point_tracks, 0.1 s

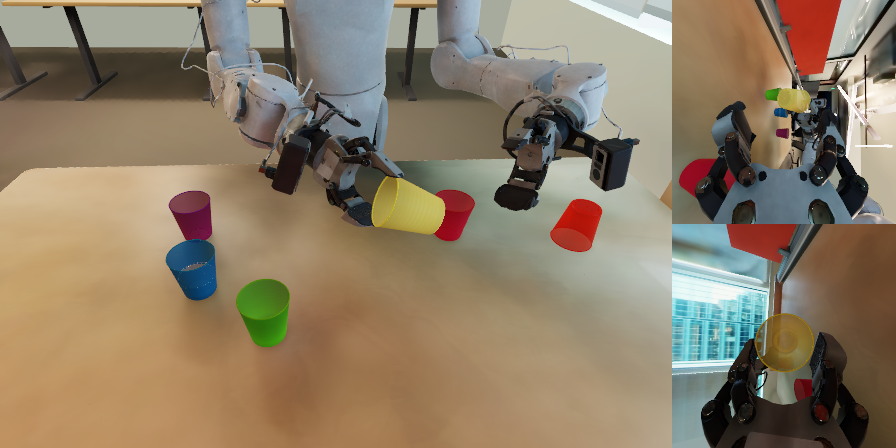R 66 -33 539, 71 59 -38, -36 77 53, 76. L 252 -66 574, -65 61 -44, -27 -74 -62, 91. Camera 509, 1 -78 -62
0: (323.1, 153.6, 0.584)
1: (400.3, 170.2, 0.513)
2: (370.3, 226.9, 0.564)
10: (544.8, 135.9, 0.627)
11: (510.3, 145.5, 0.540)
12: (509.8, 207.7, 0.609)

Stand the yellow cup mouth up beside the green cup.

0: (325.3, 157.6, 0.570)
1: (402.7, 192.3, 0.520)
2: (365.6, 235.8, 0.553)
10: (557.1, 126.1, 0.646)
11: (519.5, 149.8, 0.572)
12: (534.2, 202.5, 0.637)
